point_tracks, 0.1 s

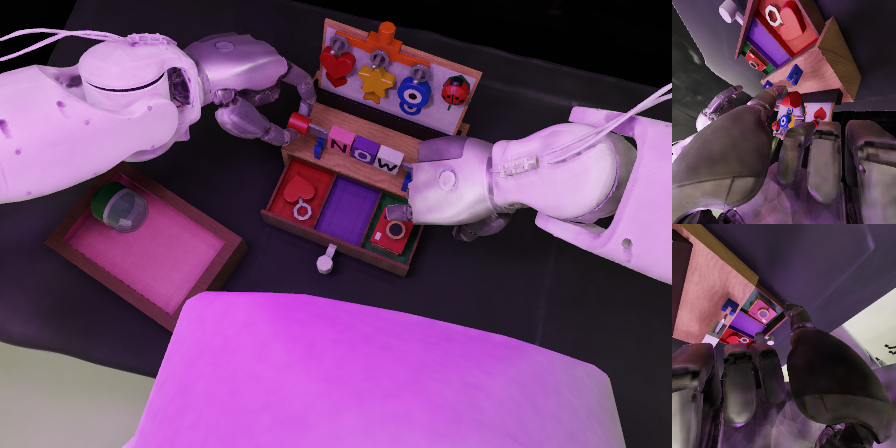R 119 -9 695, 7 14 99, 92 36 -12, 54, tips -55 -63 201, -51 -128 200, -26 -77 97, -6 -78 92, 12 -86 82. L -46 -124 728, 46 42 78, 38 -89 26, 18, tips -45 83 193, -43 113 194, -27 81 95, -5 83 90, 13 89 80. Camera 794, 0 -28 -96
0: (447.8, 197.9, 0.577)
1: (406.7, 205.0, 0.700)
2: (465.3, 227.5, 0.691)
3: (-0.055, -0.063, 0.201)
4: (-0.051, -0.128, 0.200)
5: (-0.026, -0.077, 0.097)
6: (-0.006, -0.078, 0.092)
7: (0.012, -0.086, 0.082)
10: (242.1, 63.3, 0.635)
11: (304.7, 111.7, 0.733)
12: (292.6, 137.7, 0.723)
13: (-0.045, 0.083, 0.193)
14: (-0.043, 0.113, 0.194)
15: (-0.027, 0.081, 0.095)
16: (-0.005, 0.083, 0.090)
17: (0.013, 0.089, 0.080)

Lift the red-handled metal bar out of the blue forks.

0: (447.5, 198.0, 0.577)
1: (405.5, 204.6, 0.700)
2: (466.2, 227.9, 0.691)
3: (-0.055, -0.064, 0.201)
10: (228.9, 47.6, 0.614)
11: (292.5, 105.5, 0.710)
12: (286.0, 119.5, 0.705)
13: (-0.044, 0.083, 0.193)
15: (-0.027, 0.081, 0.094)
